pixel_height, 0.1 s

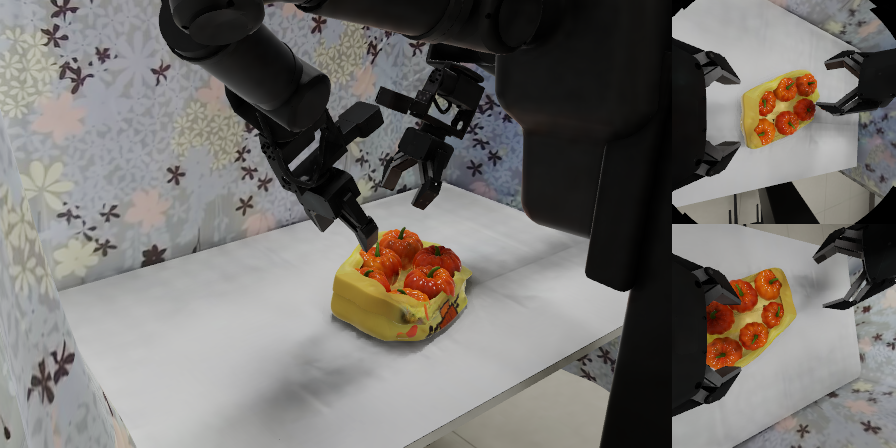R 113 435 1129, -42 88 -21, -46 -1 89, 92. L 20 429 956, 35 88 32, 67 0 -74, 89. Camera 592, 0 39 92, 100 0 0

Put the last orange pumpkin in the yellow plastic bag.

R401196162500500500502 L349237163500500500501
